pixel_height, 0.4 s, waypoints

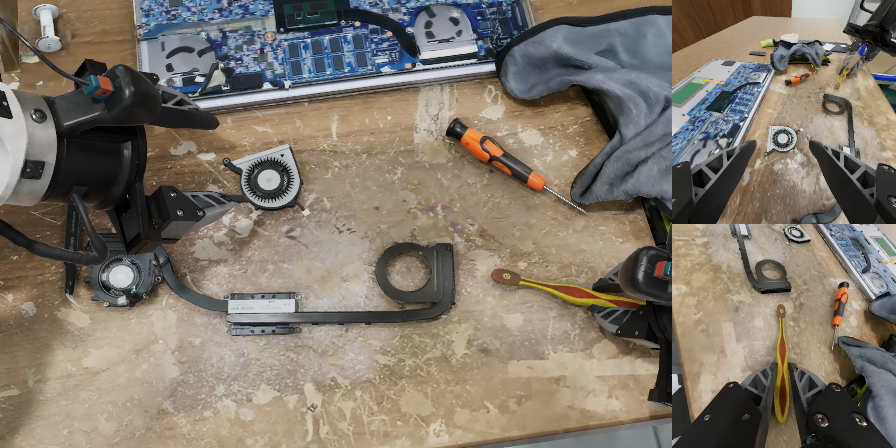R 211 777 270, -43 85 31, 27 -21 94, 14. L -93 725 363, 71 66 25, 33 0 -94, 66. Camera 790, 0 92 40, 100 0 0

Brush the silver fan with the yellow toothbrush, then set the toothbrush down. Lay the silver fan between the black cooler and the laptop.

R611304013500500500518 L213160068501500500501
